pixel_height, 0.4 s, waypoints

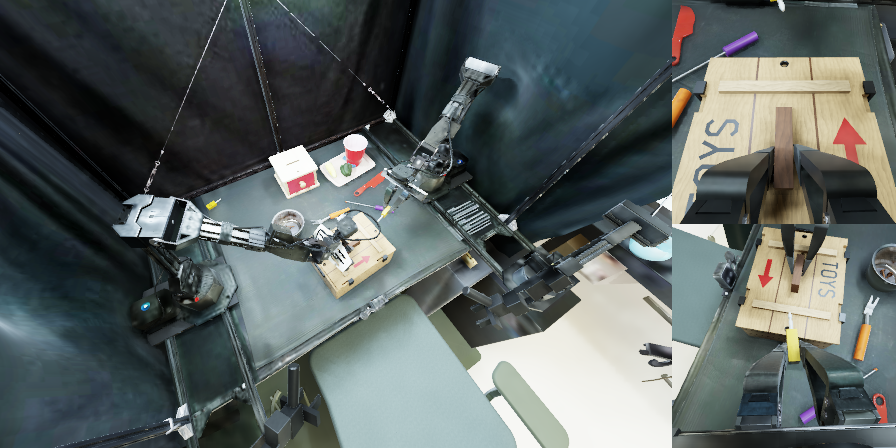R 162 669 465, -49 69 -53, -73 -1 68, 11. L 39 730 364, 58 70 41, 58 1 -82, 14. Camera 837, 0 85 52, 100 0 0

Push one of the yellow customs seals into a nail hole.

R387210168500500500489 L347249103500501501486
